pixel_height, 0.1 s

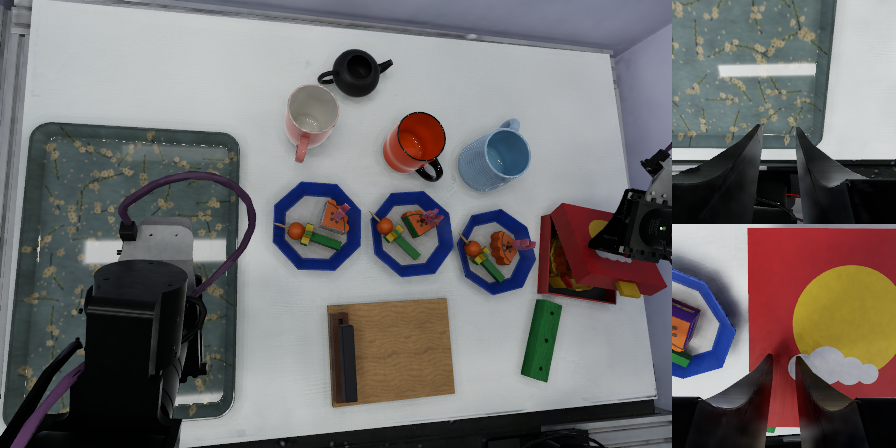R 576 590 76, 3 97 25, 99 1 -14, 16. L -78 513 -40, -2 91 42, 100 0 3, 24. Camera 708, 21 97 15, 98 -21 0

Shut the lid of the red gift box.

R587264091488501501501 L173326195500500500501
